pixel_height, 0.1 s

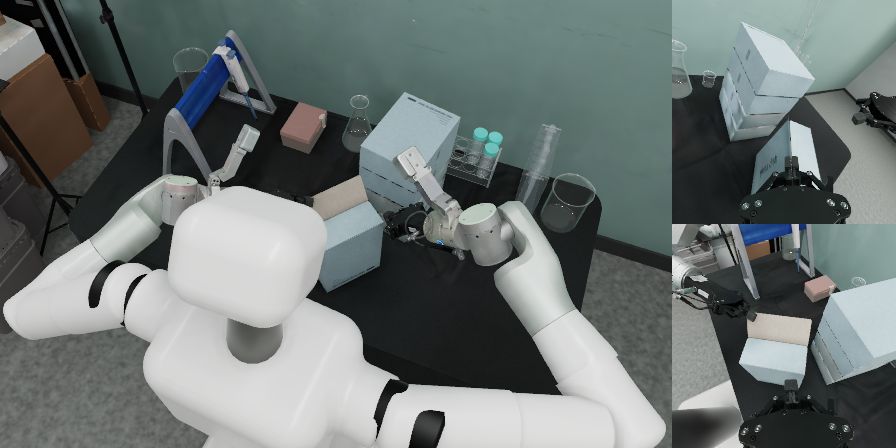R 103 975 659, -51 64 57, 75 1 66, 0. L -56 1022 728, 91 34 25, 40 -51 -76, 1. Camera 1255, 0 83 55, 100 0 0

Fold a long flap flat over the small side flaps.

R389215285500498498500 L312202239511512505499
